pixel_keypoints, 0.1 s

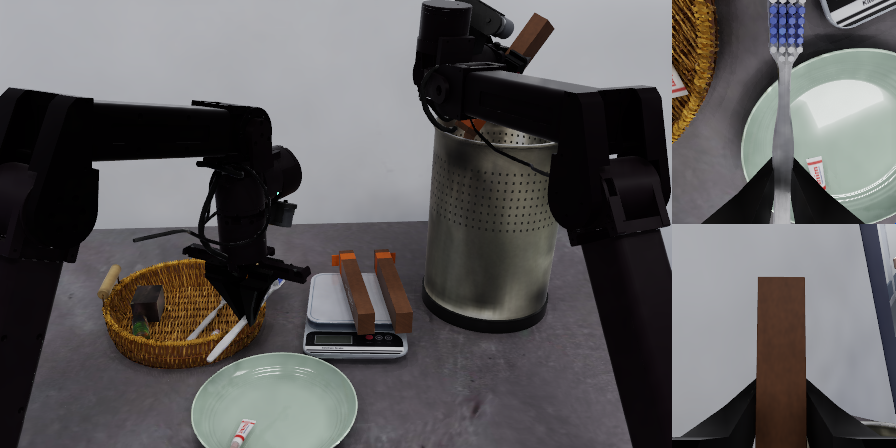R 266 -242 894, 76 -28 58, 61 60 -51, 24. L -113 118 778, 1 92 38, 89 17 -42, 9. Camera 545, 0 -91 -42

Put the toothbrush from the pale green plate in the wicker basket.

R624283504667259503686277505 L395501519408632518396626513
